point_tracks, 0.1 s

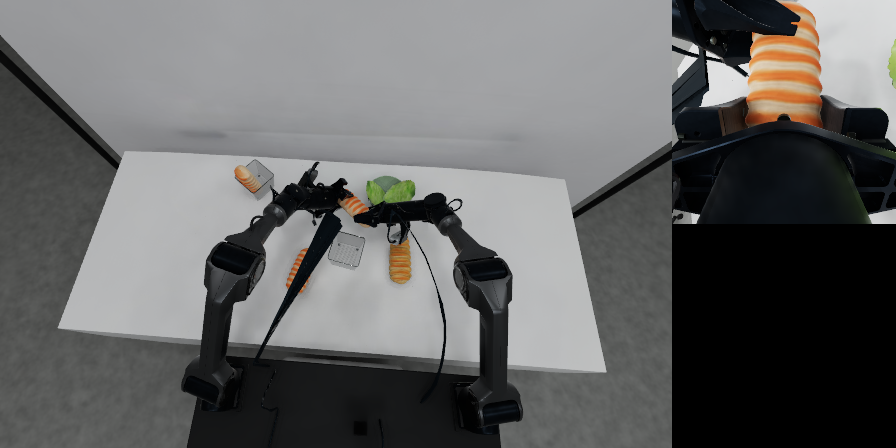R 81 -26 1016, -85 6 52, 48 -31 82, 60. L 28 -77 1026, 65 -6 76, -54 66 52, 34. Camera 1047, 1 -39 -92
0: (401.4, 212.3, 0.954)
1: (357.4, 219.3, 0.983)
2: (368.4, 211.7, 1.048)
10: (317.8, 198.7, 0.935)
11: (340.3, 204.7, 1.040)
12: (350.2, 192.2, 1.012)

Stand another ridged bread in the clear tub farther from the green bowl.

0: (404.8, 212.3, 0.949)
1: (358.6, 220.9, 0.968)
2: (372.9, 210.6, 1.055)
10: (318.1, 199.0, 0.934)
11: (341.5, 203.8, 1.037)
12: (349.5, 193.6, 1.014)
